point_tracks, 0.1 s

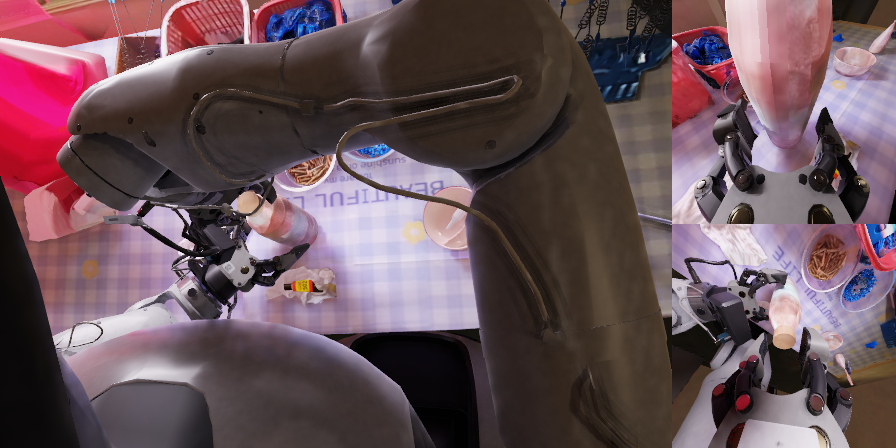R -113 -27 733, 26 18 95, 67 -74 -5, 45. L -77 2 865, 73 -66 16, 67 67 -31, 84. Camera 861, -26 -18 -95
0: (201.5, 179.2, 0.619)
1: (230.6, 222.0, 0.734)
2: (264.2, 184.0, 0.731)
10: (223.9, 279.5, 0.846)
11: (307.7, 248.7, 0.848)
12: (262.7, 202.2, 0.881)

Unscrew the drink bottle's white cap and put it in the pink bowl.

0: (202.5, 179.6, 0.621)
1: (238.7, 213.9, 0.735)
2: (257.4, 192.7, 0.734)
10: (225.2, 277.4, 0.846)
11: (301.3, 238.6, 0.854)
12: (271.4, 207.8, 0.876)
